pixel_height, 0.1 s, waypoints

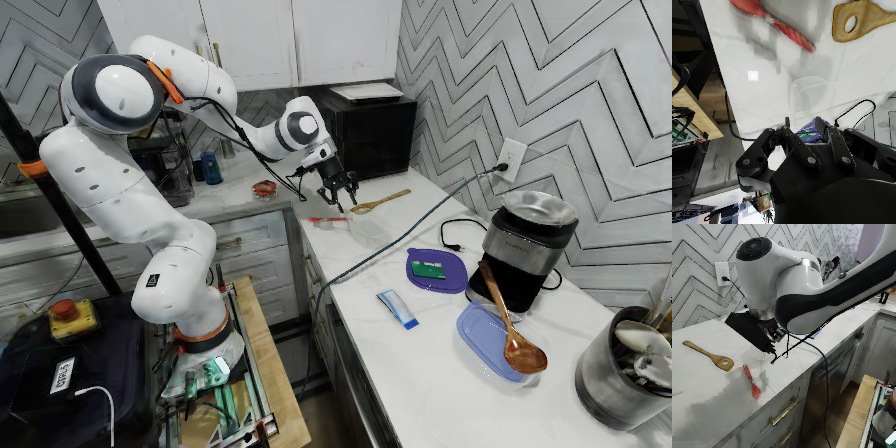R 28 486 766, 41 87 -27, 85 -26 46, 48. Camera 611, -1 59 81, 100 2 0

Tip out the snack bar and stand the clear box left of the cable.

R346205128501499506501
